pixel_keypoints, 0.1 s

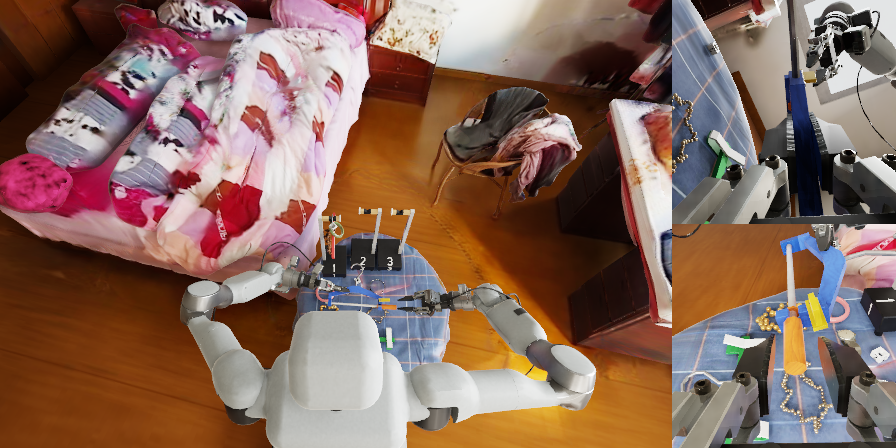R 234 292 1277, -91 15 39, 9 -84 53, 31. L 42 254 1333, 97 22 -11, -4 -28 -96, 10. Camera 1442, -1 -53 -84

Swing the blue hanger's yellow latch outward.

R598619513566634506565610511 L481588500511599504511600496
